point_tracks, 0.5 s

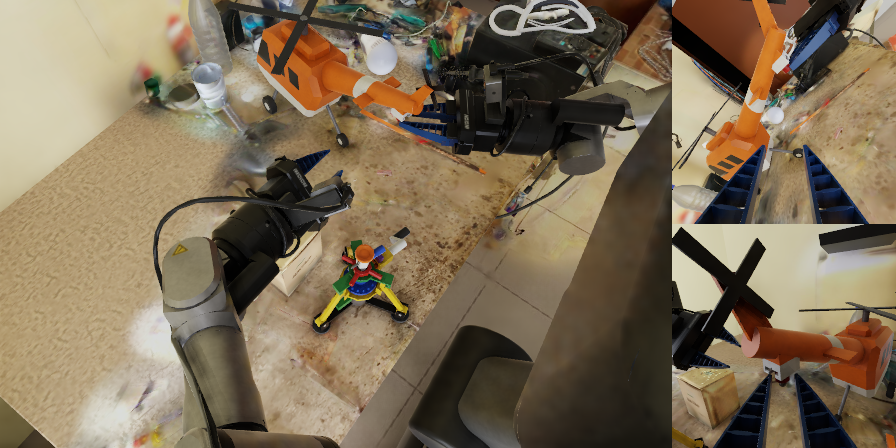R 120 -176 694, -99 -10 4, 11 -86 50, 22. L -10 -95 670, 56 -63 54, 51 78 37, 36. Camera 733, 0 -48 -88
0: (479.5, 125.6, 0.689)
1: (407.1, 128.5, 0.683)
2: (407.7, 110.1, 0.705)
10: (283.1, 210.4, 0.605)
11: (338.6, 179.5, 0.680)
12: (320.6, 150.7, 0.660)

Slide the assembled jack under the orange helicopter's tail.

0: (488.7, 127.5, 0.688)
1: (416.3, 130.9, 0.684)
2: (416.5, 112.5, 0.704)
10: (283.1, 210.4, 0.605)
11: (338.6, 179.6, 0.680)
12: (320.5, 150.6, 0.660)
